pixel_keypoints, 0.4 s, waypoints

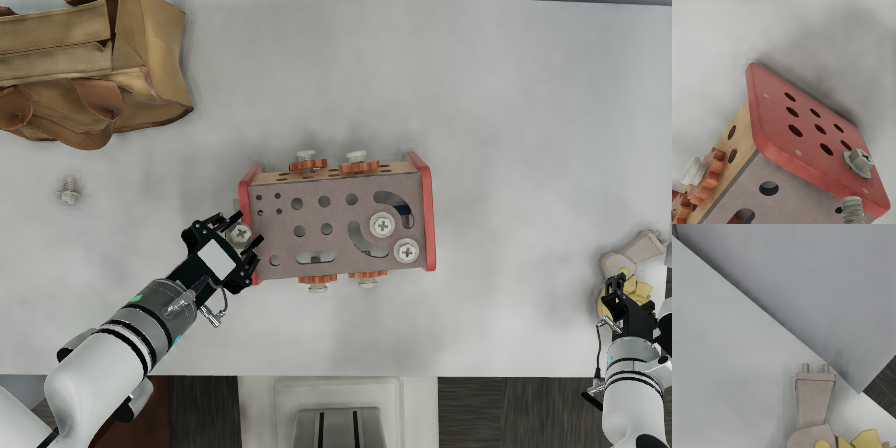R 418 102 783, 43 -41 80, 71 70 -2, 50. L -109 11 647, 35 -46 82, -63 -76 -16, 31. Camera 858, 0 13 -99

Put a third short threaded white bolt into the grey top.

R794682500776579500814636500 L445575527487454494512487487
